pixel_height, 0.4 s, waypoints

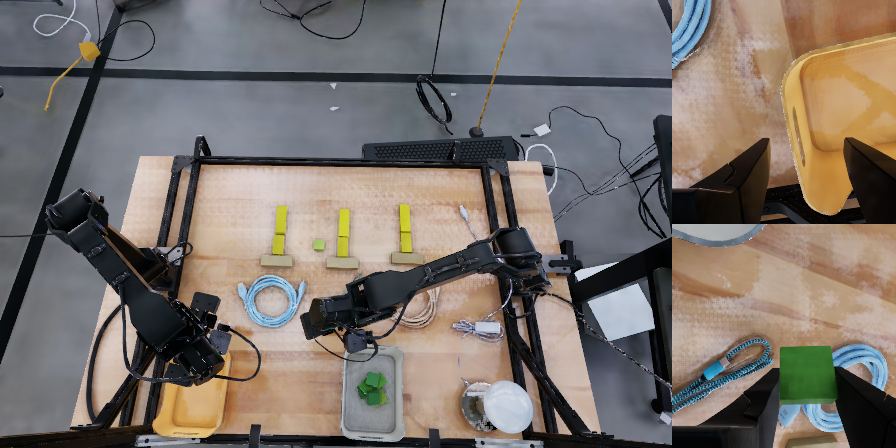R -11 943 179, -41 91 -1, -85 -38 -36, 27. L -284 918 129, -1 100 1, -21 1 -98, 37. Camera 1043, 1 91 41, 100 -1 0

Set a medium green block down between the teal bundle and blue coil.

R314289067445559489486 L203343125500500500501
